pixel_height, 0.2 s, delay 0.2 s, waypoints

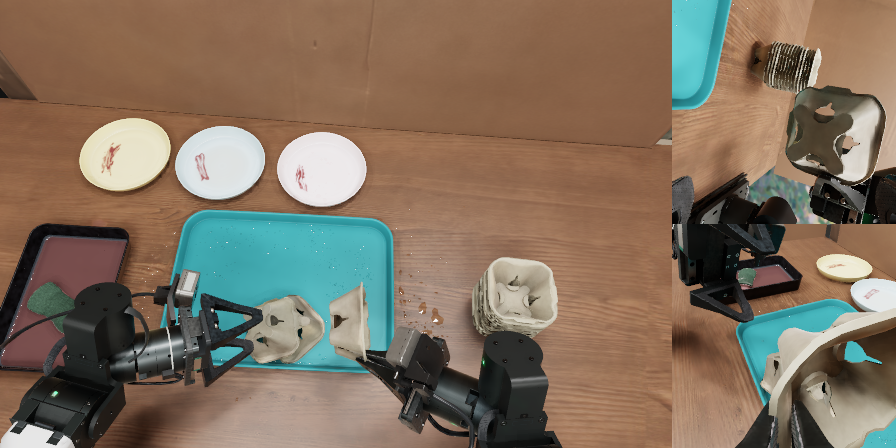R 52 621 139, -84 33 43, 45 -3 89, 8. L -103 640 177, 91 30 29, 25 -95 20, 86. Camera 847, 2 88 47, 100 -2 0

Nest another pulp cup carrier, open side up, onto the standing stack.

R417338257523518466492 L240318178504501540499
